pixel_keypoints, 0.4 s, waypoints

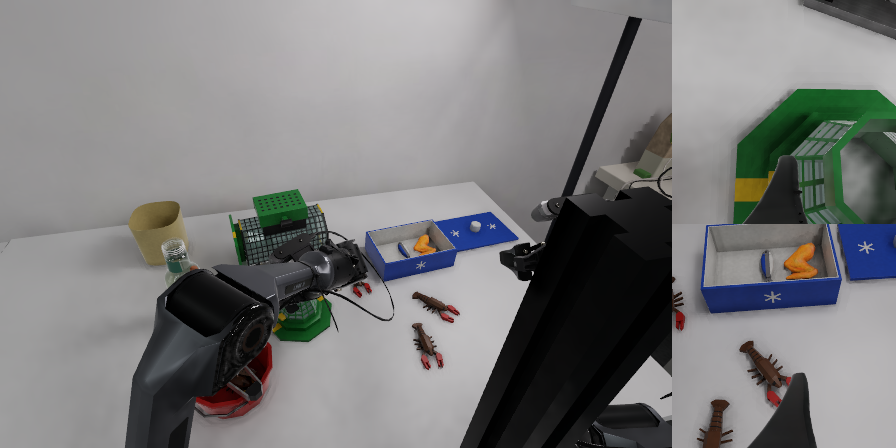R 315 49 614, -18 3 98, 97 -13 19, 74. L -81 136 765, -43 34 84, 73 -42 55, 68. Camera 650, 0 -80 -60

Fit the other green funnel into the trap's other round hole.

R752550500664550499716537501 L484580501474586494448611509
